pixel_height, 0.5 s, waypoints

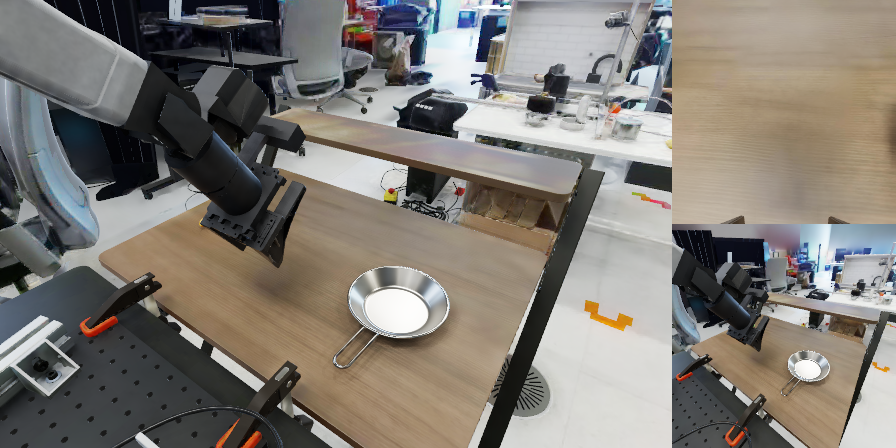R -114 323 432, 30 82 48, 83 2 -56, 65. Camera 394, -1 54 84, 100 1 0

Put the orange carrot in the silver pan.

R210188079518501485506
